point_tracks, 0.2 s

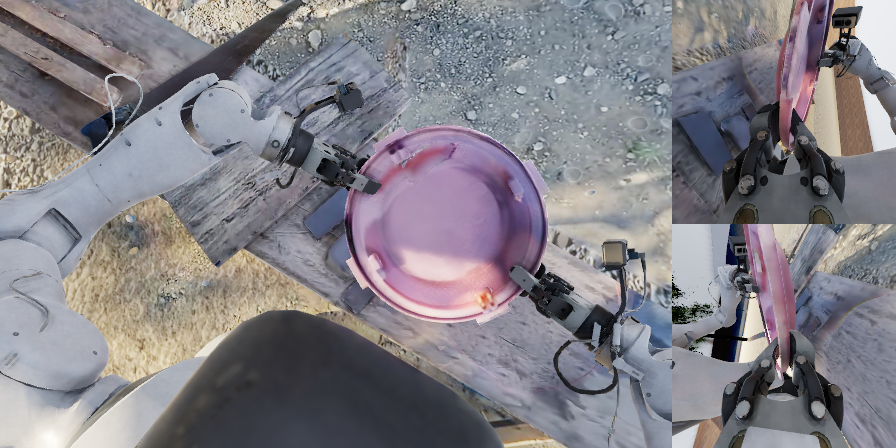R 269 70 816, -71 -57 41, 52 -3 85, 7. L 55 -61 845, 88 40 26, 9 39 -92, 8. Camera 1026, 0 -19 -98
0: (589.9, 323.1, 0.766)
1: (514.7, 272.3, 0.804)
2: (519.0, 270.4, 0.827)
10: (302.0, 150.2, 0.814)
11: (373.0, 187.3, 0.832)
12: (370.3, 181.4, 0.858)

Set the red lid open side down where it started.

0: (584.3, 326.9, 0.766)
1: (513.2, 271.5, 0.803)
2: (518.4, 267.5, 0.817)
10: (296.6, 154.1, 0.815)
11: (370.2, 185.0, 0.833)
12: (369.8, 178.1, 0.849)
